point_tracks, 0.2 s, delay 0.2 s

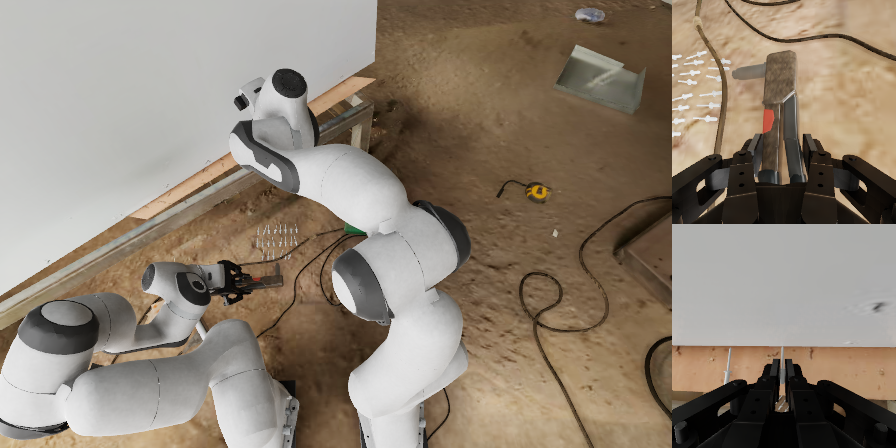R -209 -230 1096, -36 14 92, 73 -58 37, 5. L -280 189 1266, 56 18 81, 12 95 -29, 35. Camera 1205, 0 -53 -85
0: (267.7, 122.4, 0.985)
1: (254.8, 141.2, 1.091)
2: (262.2, 136.6, 1.100)
10: (215.4, 282.1, 1.169)
11: (246.8, 293.2, 1.258)
12: (245.8, 275.7, 1.274)

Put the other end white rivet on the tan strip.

0: (268.0, 123.7, 0.982)
1: (256.1, 142.1, 1.089)
2: (262.0, 138.3, 1.097)
10: (214.4, 280.1, 1.175)
11: (245.1, 285.5, 1.270)
12: (244.7, 279.2, 1.276)
